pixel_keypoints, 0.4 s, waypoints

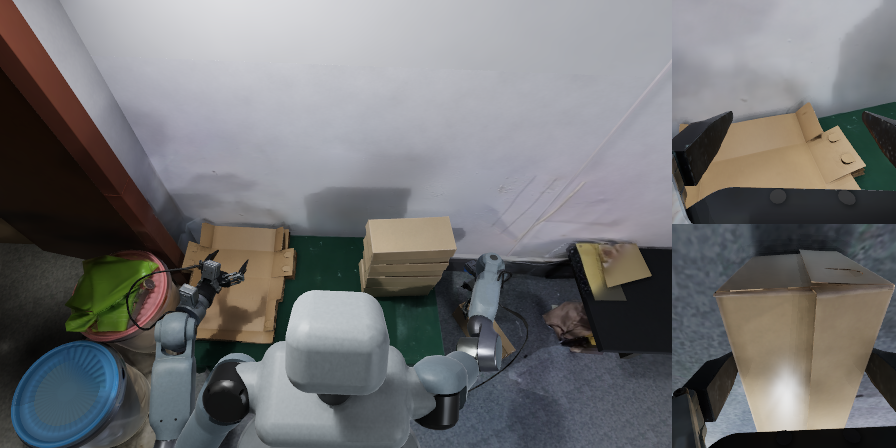R 556 361 1565, 7 72 69, 90 -35 27, 91. L -321 97 1221, 30 -61 73, 95 28 -16, 101. Camera 1606, 2 -53 -85

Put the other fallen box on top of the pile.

R642610505628644506647628503
